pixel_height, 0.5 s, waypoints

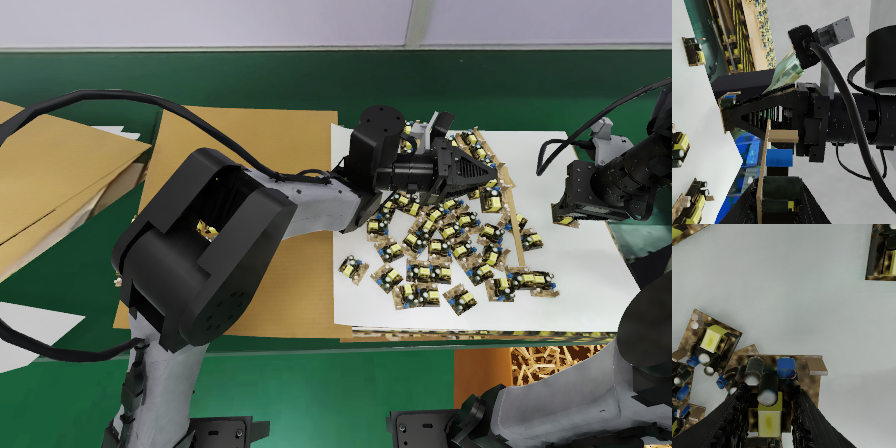R 377 444 276, 2 98 18, 97 2 -22, 23. L 229 392 303, 100 1 -5, 0 -99 -16, 16. Camera 523, 1 87 49, 100 -1 0

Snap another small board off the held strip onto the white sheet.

R570216057494499500477 L486177131500500500484
